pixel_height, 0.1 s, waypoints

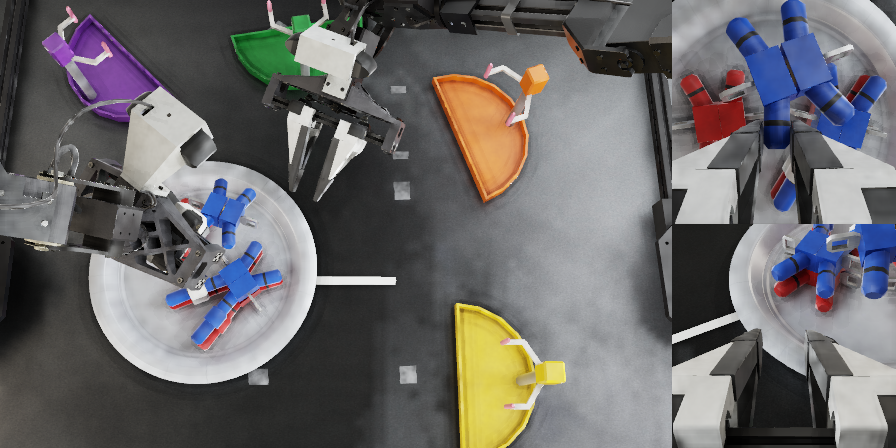R -30 732 257, -36 37 -85, -91 5 41, 23. L -145 701 201, 32 93 20, 76 -12 -63, 14. Camera 802, 0 96 28, 100 0 0

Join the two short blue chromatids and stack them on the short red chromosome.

R308184072500501500501 L149219093517515493486
